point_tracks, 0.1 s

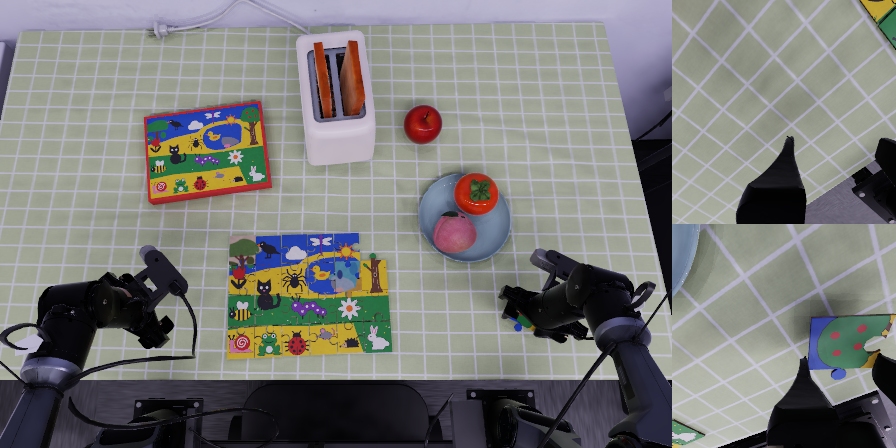R 339 174 792, -6 40 91, 87 47 -15, 55. L -315 150 755, -1 24 97, 70 70 -17, 70. Camera 848, 0 -25 -97
0: (559.1, 304.9, 0.682)
1: (504.6, 310.0, 0.797)
2: (543.5, 330.9, 0.786)
10: (119.3, 307.7, 0.638)
11: (168.9, 330.7, 0.747)
12: (136.2, 292.7, 0.762)

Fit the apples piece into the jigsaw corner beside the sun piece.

0: (512.9, 307.2, 0.675)
1: (464.5, 308.1, 0.791)
2: (498.2, 329.0, 0.784)
10: (115.9, 306.2, 0.638)
11: (166.3, 330.5, 0.746)
12: (132.8, 292.9, 0.762)
